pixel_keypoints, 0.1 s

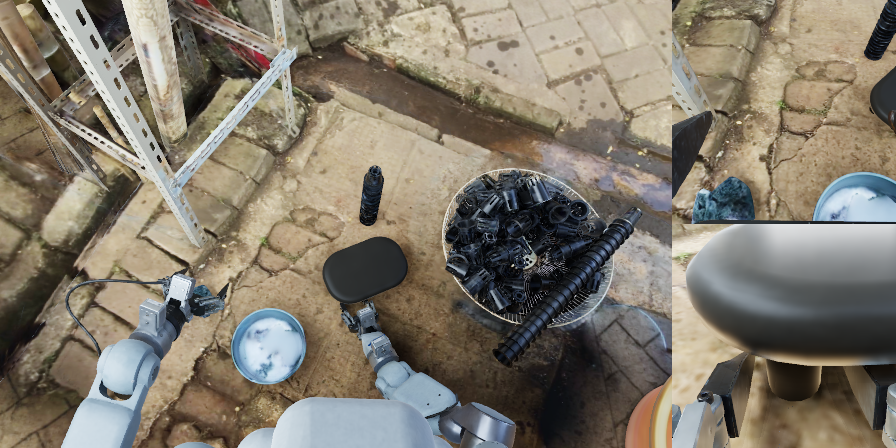R 39 208 1546, -39 -67 63, 91 -37 16, 54. L -288 117 1187, 28 -47 84, 94 30 -14, 101. Camera 1519, 1 -39 -92

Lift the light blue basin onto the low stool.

R530656498501616498526599499 L347627502398592503349567503
